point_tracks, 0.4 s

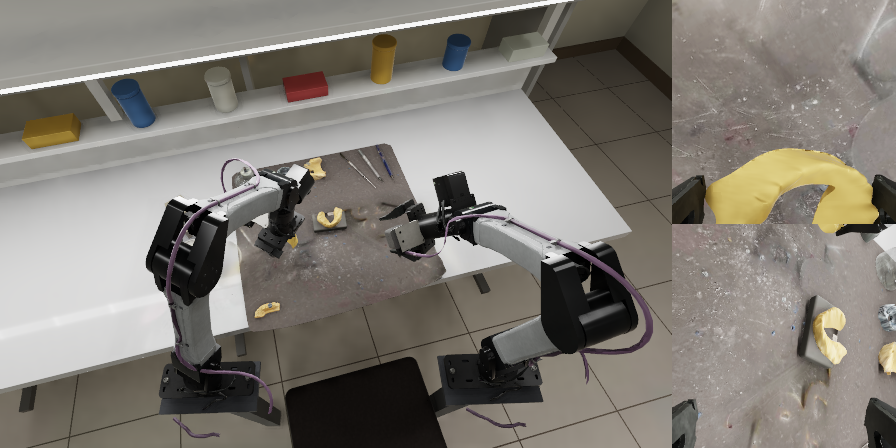R 128 24 883, -74 18 65, -33 -93 -13, 76. L -143 45 957, -15 46 87, 45 -76 48, 73. Camera 908, -1 -52 -85
0: (436.9, 225.1, 0.805)
1: (396.8, 252.8, 0.889)
2: (383.9, 215.0, 0.877)
10: (280.8, 219.4, 0.853)
11: (289.2, 227.8, 0.980)
12: (270.3, 256.2, 0.935)

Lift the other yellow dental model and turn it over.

0: (442.4, 231.0, 0.801)
1: (394.9, 251.3, 0.880)
2: (384.4, 216.1, 0.839)
10: (283.6, 210.9, 0.821)
11: (304.7, 229.0, 0.935)
12: (288.5, 253.7, 0.898)
